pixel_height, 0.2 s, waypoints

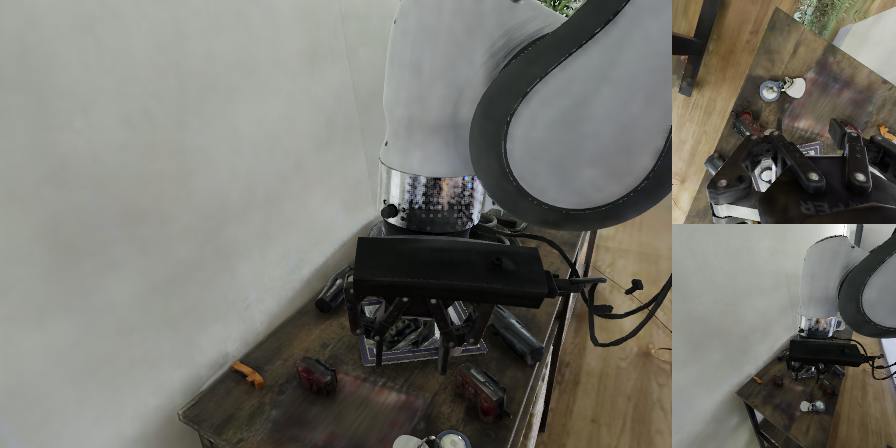R 53 328 354, -8 100 1, -99 -8 12, 60. Camera 431, -3 42 90, 100 7 0

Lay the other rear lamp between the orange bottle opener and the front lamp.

R380356091505472500500
